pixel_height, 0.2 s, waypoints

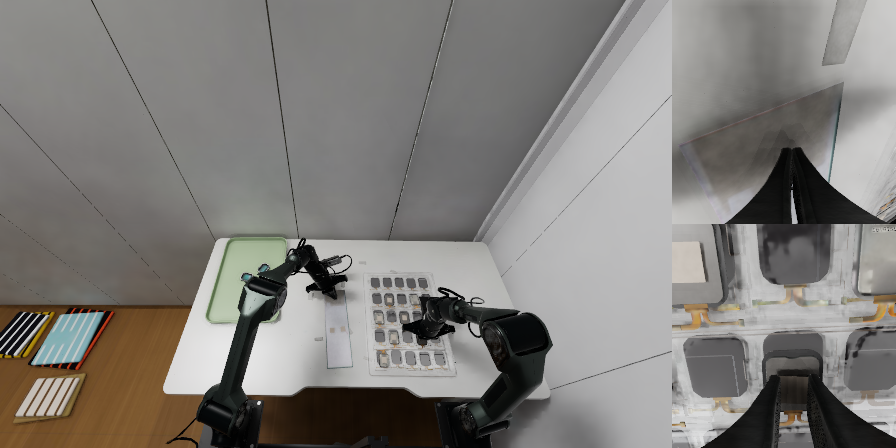R 308 950 317, 0 100 -1, 100 0 -3, 15. L 10 960 467, 46 85 -25, 88 -47 5, 0. Camera 977, 1 76 65, 100 -1 0

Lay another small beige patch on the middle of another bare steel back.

R422336027500500500515 L334298005498499502500
